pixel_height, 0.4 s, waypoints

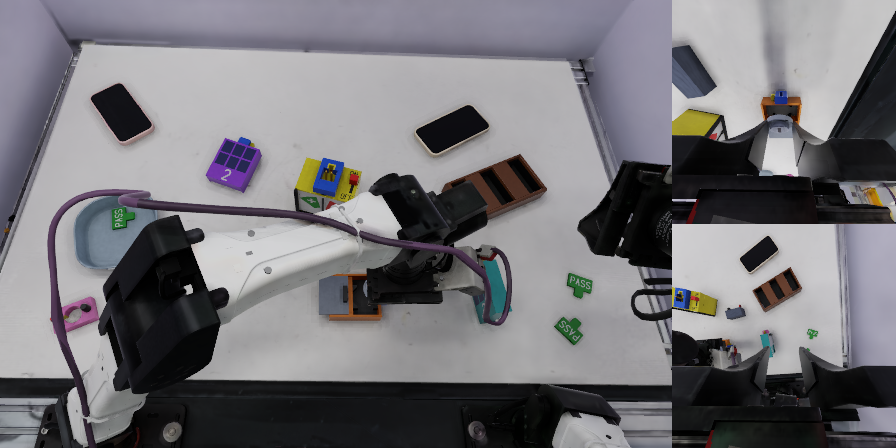R 338 442 221, 4 68 73, 100 4 -9, 49. L 88 629 203, 16 99 0, -1 1 -100, 39. Camera 698, 3 90 44, 100 -3 0

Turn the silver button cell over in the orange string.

R611229253498498496499 L375288057500500502461
